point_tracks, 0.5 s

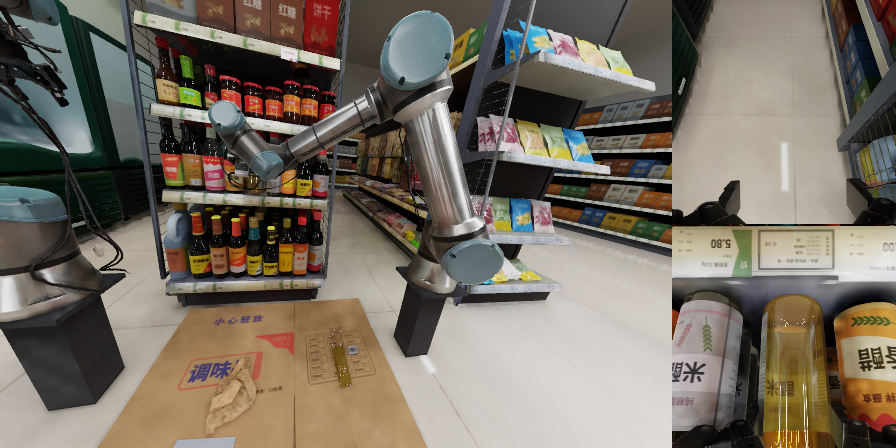R -325 -223 742, -22 9 97, -98 -3 -22, 57. L -883 -365 571, -19 67 72, 97 3 23, 88. Camera 641, 10 -95 -31
0: (246.1, 153.6, 0.625)
1: (263.9, 168.4, 0.750)
2: (243.0, 166.5, 0.734)
10: (3.1, 51.3, 0.486)
11: (68.7, 106.9, 0.584)
12: (21.6, 100.6, 0.559)

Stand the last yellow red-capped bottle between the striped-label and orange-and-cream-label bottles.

0: (246.2, 154.1, 0.626)
1: (265.9, 169.0, 0.752)
2: (241.0, 166.8, 0.732)
